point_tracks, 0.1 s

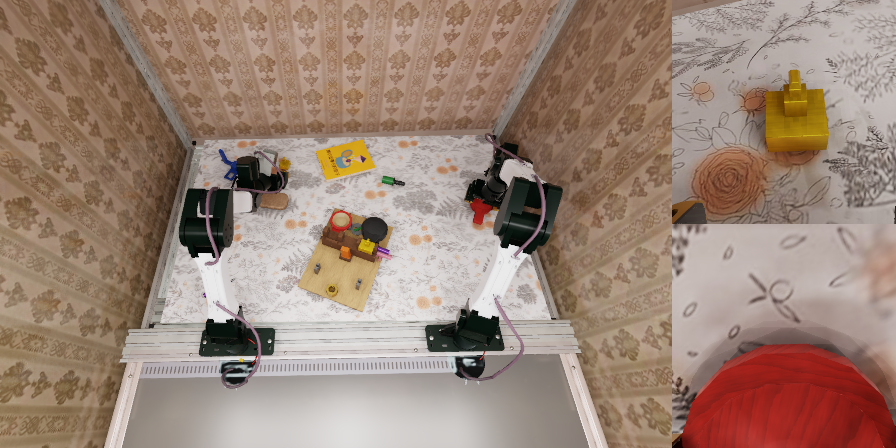R 483 -68 1100, 9 35 93, 93 32 -20, 67. L -210 -180 1138, 27 -49 83, 95 26 -16, 62. Camera 958, -3 -49 -87
0: (495.3, 187.0, 0.988)
1: (468.9, 199.5, 1.109)
2: (495.8, 207.6, 1.091)
10: (258.1, 185.1, 1.038)
11: (285.6, 174.3, 1.132)
12: (263.4, 168.6, 1.145)

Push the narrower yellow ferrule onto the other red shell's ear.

0: (498.3, 182.3, 0.969)
1: (477.3, 197.5, 1.086)
2: (492.0, 201.9, 1.076)
10: (257.2, 189.9, 1.045)
11: (285.0, 177.1, 1.134)
12: (263.2, 171.5, 1.148)
